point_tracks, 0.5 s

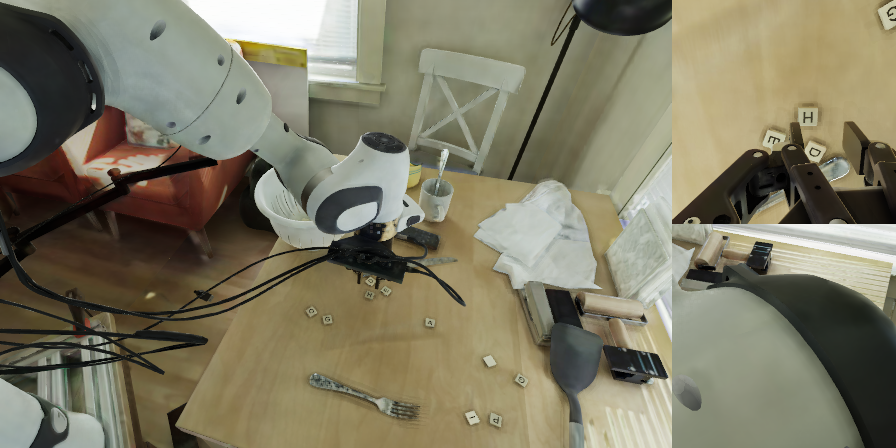R 72 122 757, 0 72 70, -94 -24 25, 35. Camera 683, -1 -72 -70
0: (373.0, 242.9, 0.673)
1: (381.5, 284.0, 0.750)
2: (356.9, 276.9, 0.764)

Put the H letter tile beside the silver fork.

0: (375.2, 251.9, 0.697)
1: (383.2, 290.9, 0.774)
2: (359.5, 284.0, 0.787)
